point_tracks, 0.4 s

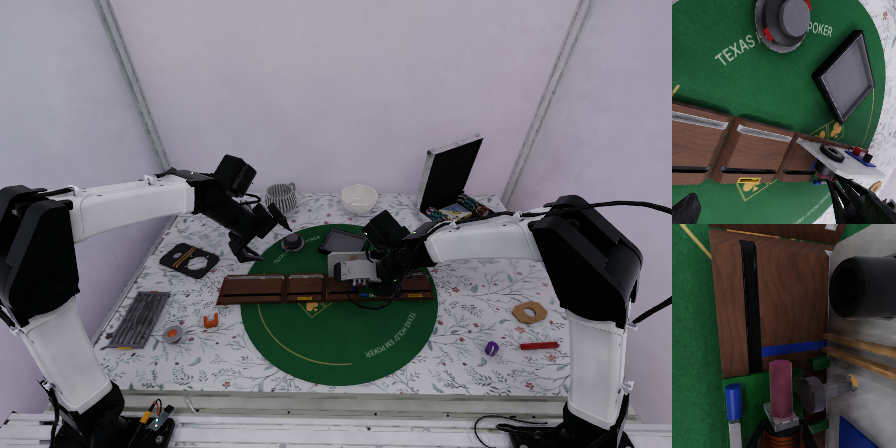R 90 147 778, -26 45 85, -2 -89 46, 19. L -148 44 750, 48 45 76, 71 -71 -3, 94. Camera 655, 0 -76 -65
0: (392.8, 267.5, 0.675)
1: (373.0, 291.4, 0.769)
2: (371.9, 275.9, 0.787)
10: (237.8, 219.0, 0.659)
11: (290.6, 225.4, 0.749)
12: (256.8, 259.3, 0.751)

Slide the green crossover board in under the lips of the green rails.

0: (392.2, 266.8, 0.678)
1: (372.5, 288.4, 0.774)
2: (371.8, 278.1, 0.786)
10: (237.8, 219.0, 0.659)
11: (290.7, 225.4, 0.748)
12: (256.7, 259.2, 0.751)
